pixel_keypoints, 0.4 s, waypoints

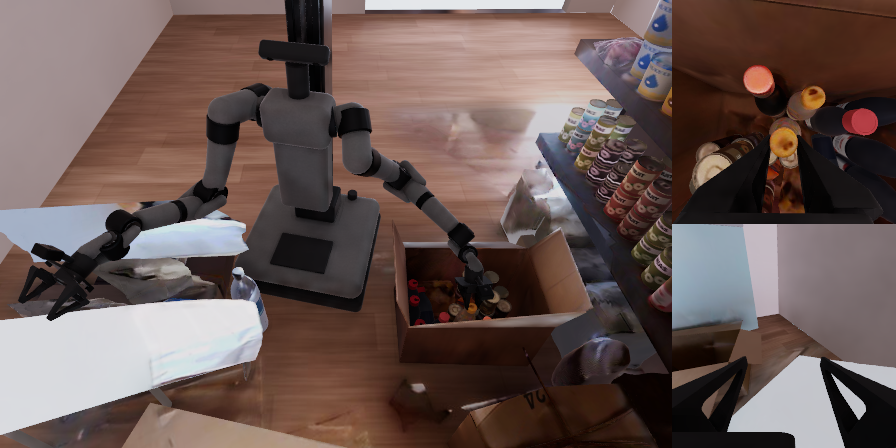R -638 177 855, -45 72 -52, -89 -34 31, 89. L 442 267 1297, 4 96 27, -100 6 -5, 31. Base. Camera 1347, 0 -68 -74

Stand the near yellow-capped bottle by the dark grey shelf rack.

R248558500222638500189608500 L651528412645586412651584411 B500500500
